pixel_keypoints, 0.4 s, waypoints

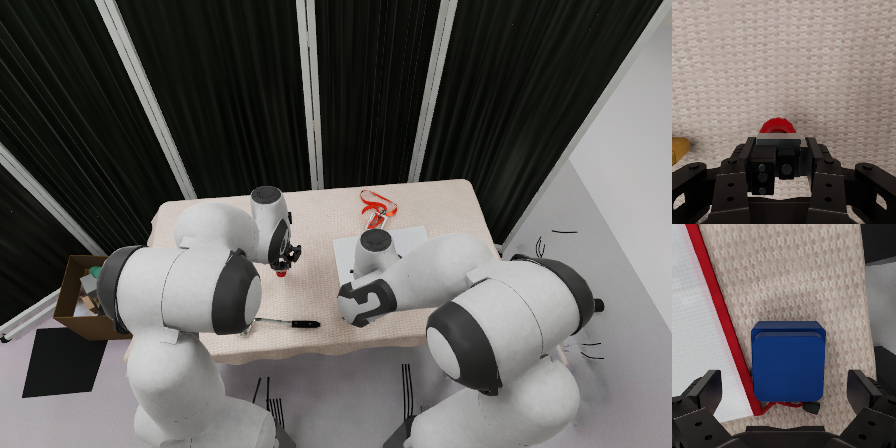R 89 218 1154, 0 56 83, -9 83 -56, 85. L -165 122 1206, -1 58 81, 100 -6 5, 32. Camera 1156, 0 -56 -83

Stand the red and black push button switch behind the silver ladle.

R533585500532586502530641497 L433547499442575500436576501
